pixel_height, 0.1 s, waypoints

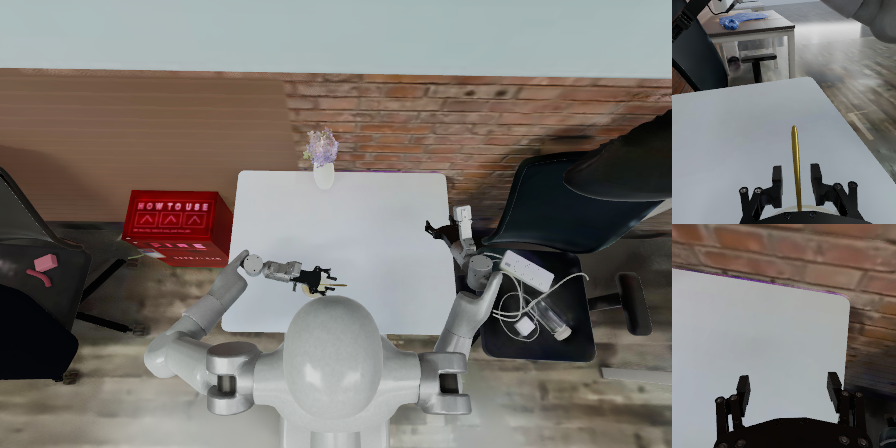R 343 1151 408, -19 58 79, 97 0 24, 71. L -12 1218 219, 97 19 -18, -18 0 -98, 26. Camera 1317, 0 94 33, 100 0 0

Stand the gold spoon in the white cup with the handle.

L327282109500500502525
